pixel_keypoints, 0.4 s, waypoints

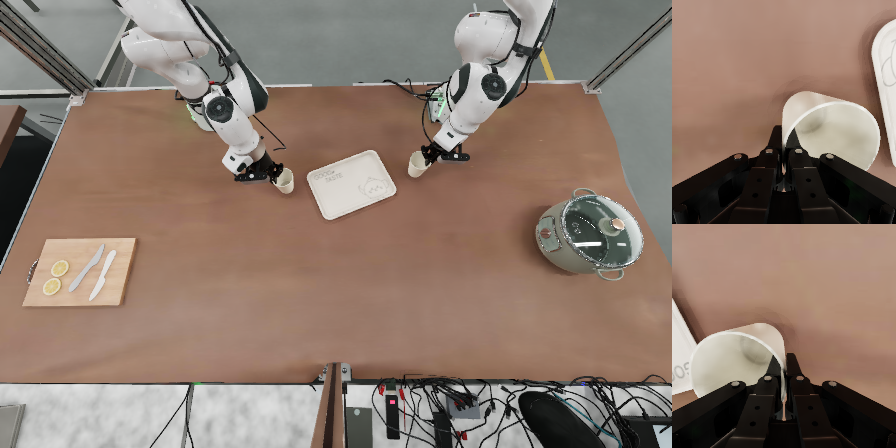R -228 -161 957, 15 33 93, -99 8 13, 6. L 344 -230 975, -14 32 94, -99 -3 -13, 5. Camera 937, -1 -33 -94

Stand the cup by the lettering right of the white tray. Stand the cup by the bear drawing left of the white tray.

R424412520440438518437438517 L609384522590412520593413518
